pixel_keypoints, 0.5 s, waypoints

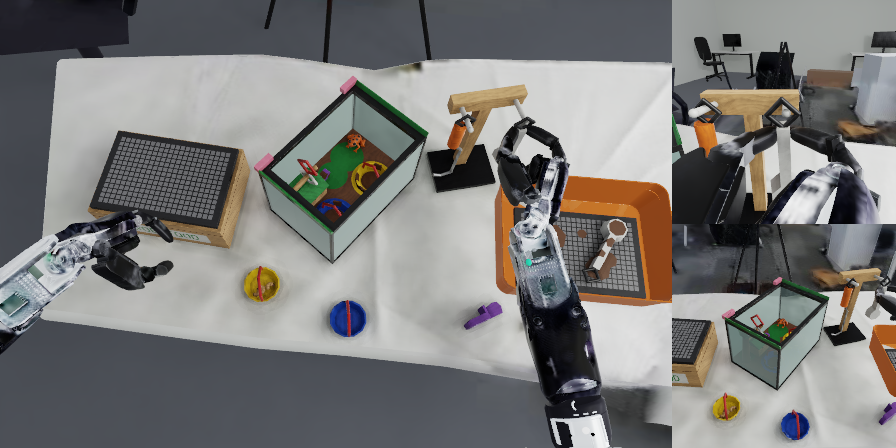R 251 -129 696, -17 -91 38, 99 -16 6, 9, tips 20 7 147, 12 44 143, 0 30 93, -13 21 91, -33 33 92. L -229 38 697, 76 13 64, -15 -92 36, 29, tips 18 12 147, 29 63 137, 28 31 78, 40 30 74, 52 31 72. Camera 770, 0 -37 -93

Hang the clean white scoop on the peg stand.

R707462510672349510686345509i500501500 L239528500334514502335571498t500500500i500499500
